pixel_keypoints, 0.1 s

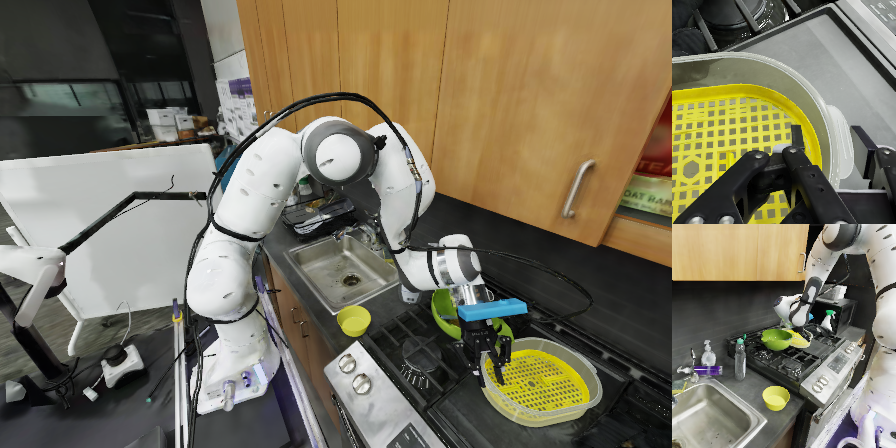R 362 366 630, 14 95 -28, -99 15 2, 40. Camera 763, -5 -88 -46

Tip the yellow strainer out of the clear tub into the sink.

R638651502665728502640734502
